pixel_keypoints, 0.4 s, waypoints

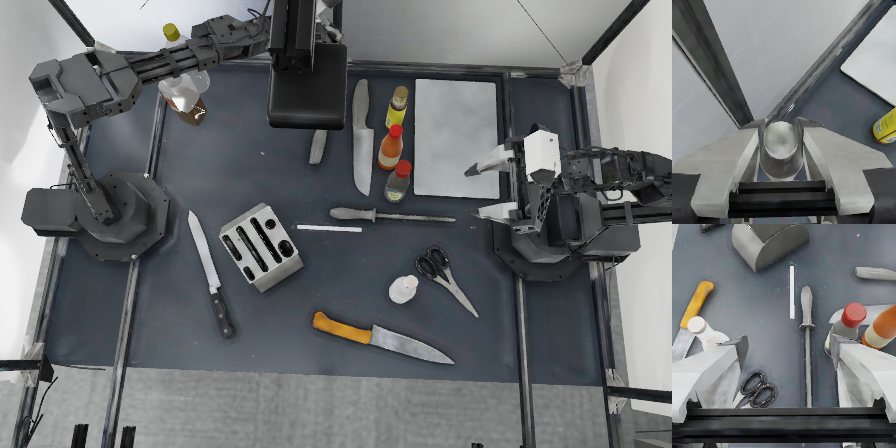R 229 -54 781, -81 12 57, 4 -96 26, 62. L -4 -394 966, 61 -31 73, 61 77 -19, 23. Camera 1037, 0 -26 -96

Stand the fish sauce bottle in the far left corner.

L387217480433212483426203479
